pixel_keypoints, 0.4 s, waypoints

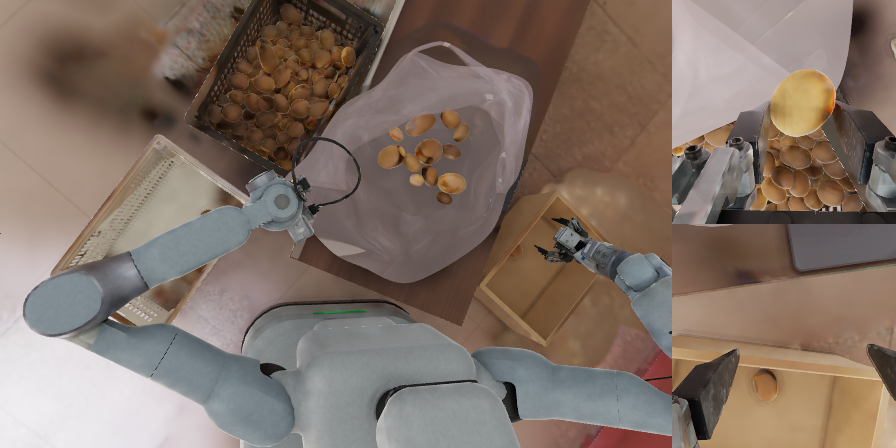R 573 24 1195, -28 -30 91, 51 -85 -12, 84. L -99 -90 1067, 3 -19 98, -86 50 13, 39. Camera 1468, 15 1 -99

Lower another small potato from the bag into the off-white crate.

R717492469677508477687447471 L386469510395461507402455512
